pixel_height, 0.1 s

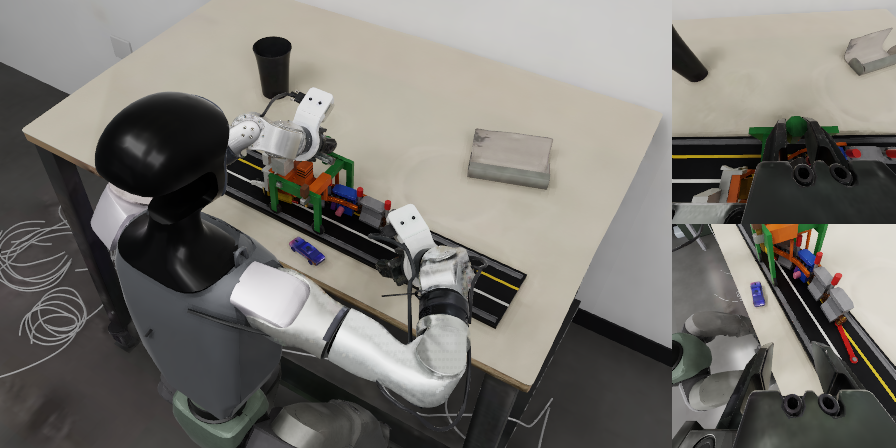R 88 837 693, -39 65 64, 85 0 52, 41. L -16 803 944, 43 63 65, 83 0 -55, 18. Camera 923, 0 73 68, 100 0 0

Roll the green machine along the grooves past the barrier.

R392263086500500500501 L318138121499500501482
